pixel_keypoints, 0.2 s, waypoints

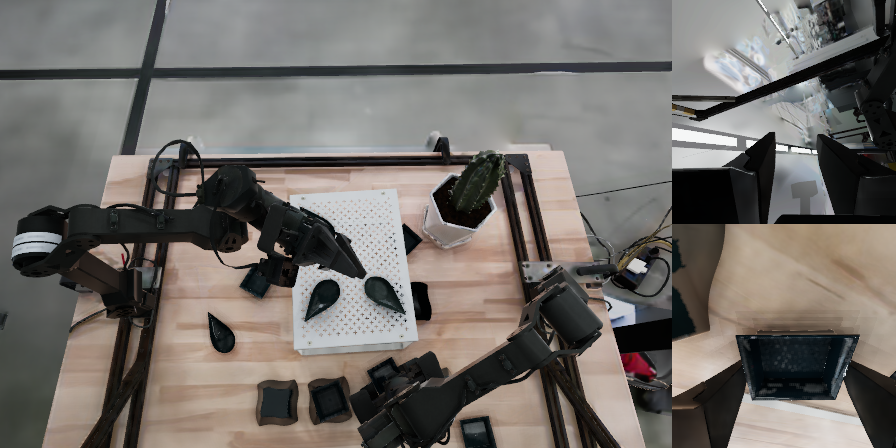R 106 321 836, -16 9 98, -89 43 -18, 60. L 24 59 510, 74 46 -48, 44 21 87, 24. Camera 914, 0 -39 -92

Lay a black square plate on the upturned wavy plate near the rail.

R570758489559722486543736495 L455504500524572496513566504
